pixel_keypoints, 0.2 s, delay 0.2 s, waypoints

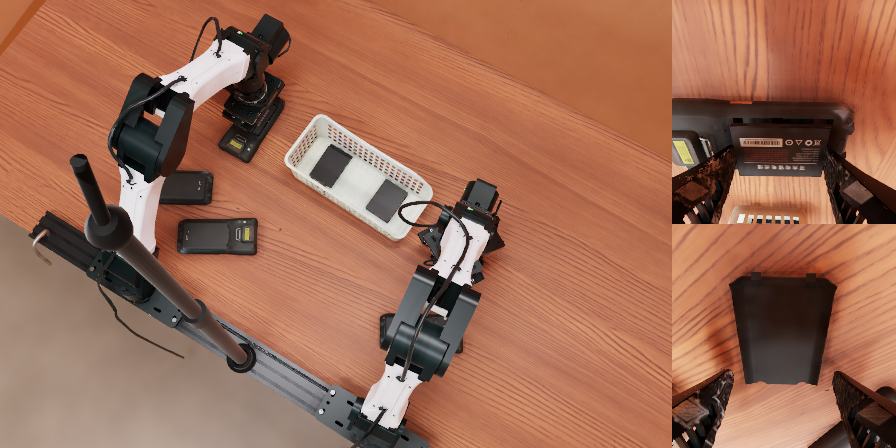R 208 76 1407, -1 30 95, 46 85 -26, 78. L -157 -220 1483, 0 29 96, 51 -82 25, 72. Camera 1394, 0 -28 -96

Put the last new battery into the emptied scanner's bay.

R619538507596526507622597507 L414292501433309500410359502
